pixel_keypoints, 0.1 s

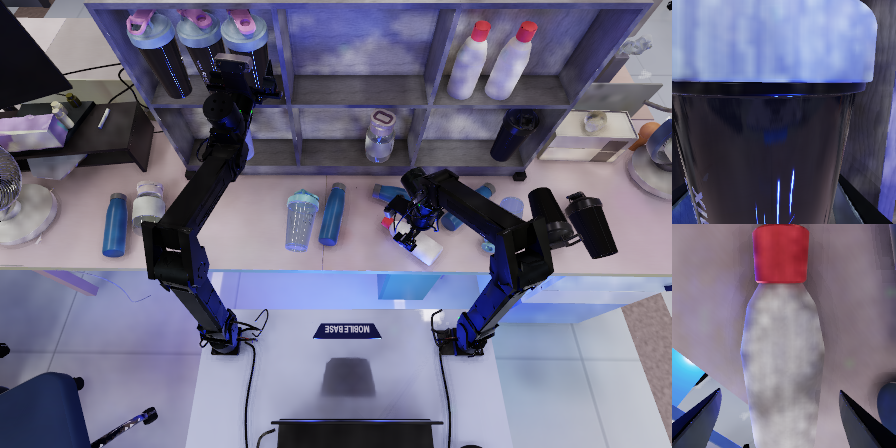R 222 33 987, 1 48 88, 66 -66 35, 85. L -191 -367 806, 17 -95 25, 99 15 -7, 79. Camera 952, -1 -47 -88

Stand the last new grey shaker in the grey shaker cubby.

R587487510566539509590498511 L405324513431259515406254512
